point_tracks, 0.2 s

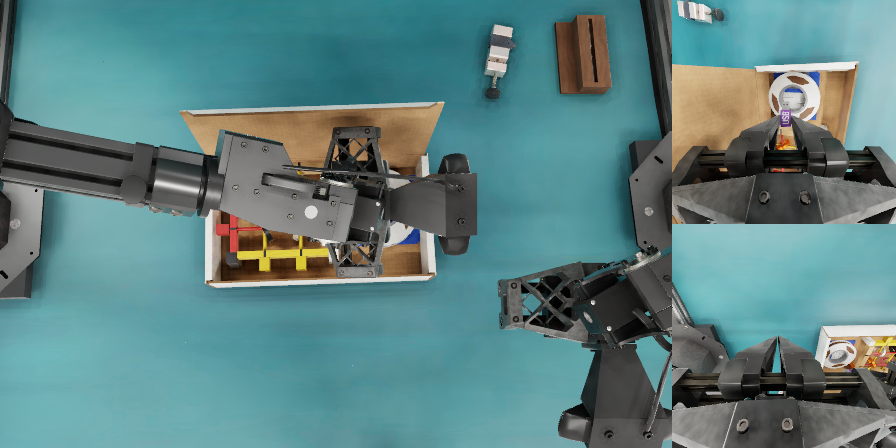R 226 86 627, 1 20 98, -100 0 1, 0. L 37 -29 697, 21 -9 97, 2 100 9, 14. Camera 766, 0 -21 -98
0: (604.7, 298.8, 0.510)
1: (565.8, 308.0, 0.627)
2: (546.3, 307.9, 0.628)
10: (348.8, 205.1, 0.580)
11: (368.9, 213.6, 0.698)
12: (368.4, 184.0, 0.695)

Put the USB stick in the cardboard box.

0: (603.7, 308.1, 0.499)
1: (562.7, 316.5, 0.617)
2: (542.9, 317.0, 0.617)
10: (354.7, 206.8, 0.591)
11: (371.7, 207.3, 0.710)
12: (371.4, 190.1, 0.708)
